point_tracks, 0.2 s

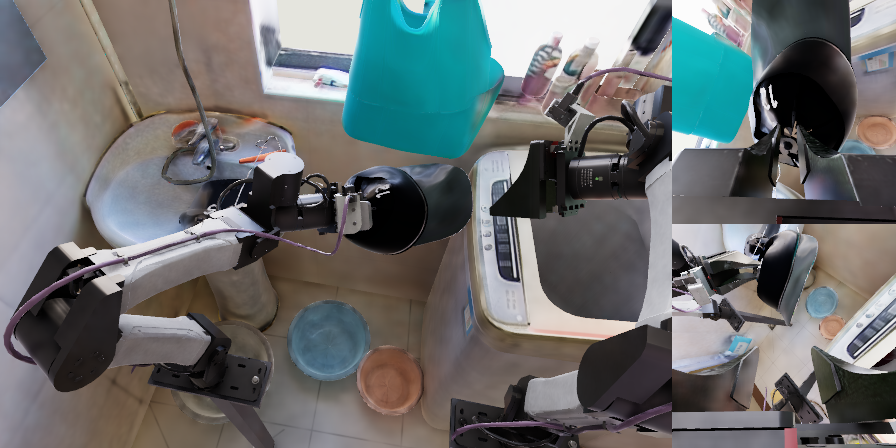R 261 -29 642, -67 -3 74, 74 -9 67, 69. L 48 -33 779, 91 -10 40, 9 99 6, 21. Camera 1288, 0 -59 -80
0: (601.5, 204.9, 0.554)
1: (496.2, 206.8, 0.613)
2: (524.1, 203.0, 0.672)
10: (299.9, 212.2, 0.731)
11: (363.5, 217.4, 0.780)
12: (361.5, 194.6, 0.778)

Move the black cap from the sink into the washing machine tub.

0: (601.5, 204.9, 0.554)
1: (496.2, 206.9, 0.613)
2: (524.1, 203.0, 0.672)
10: (303.4, 210.7, 0.725)
11: (369.5, 212.2, 0.763)
12: (369.0, 200.9, 0.761)
